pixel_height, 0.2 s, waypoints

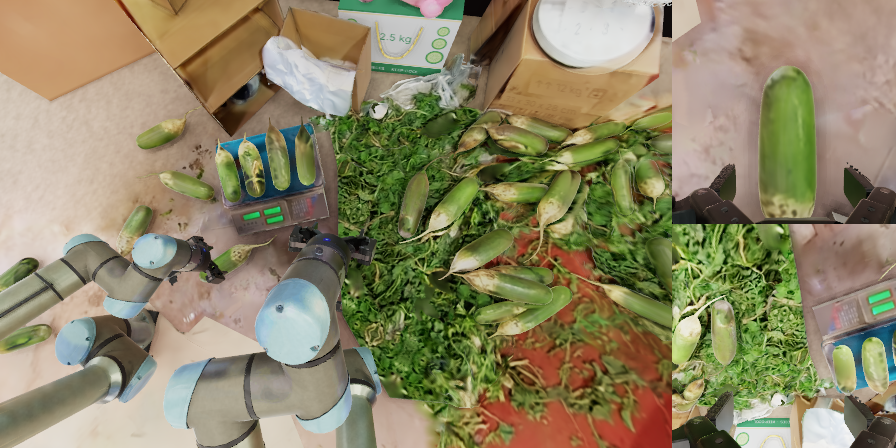R -45 600 98, 9 88 48, -98 0 18, 87. L -448 933 61, 0 100 0, -54 0 84, 87. Camera 1029, -8 98 18, 100 8 0

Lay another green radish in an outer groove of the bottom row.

R339230429500500500501 L218261093500499500501
